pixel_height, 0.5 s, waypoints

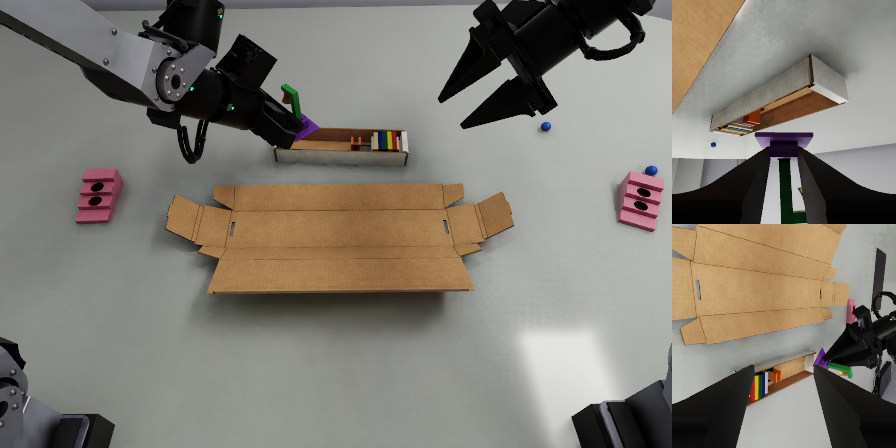R 148 324 438, -73 67 -16, -67 -74 -1, 50. L -63 390 498, 59 64 50, -64 0 77, 22. Camera 471, 0 78 62, 100 0 0

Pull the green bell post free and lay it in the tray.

R431104148427549491499 L367160073503537497489
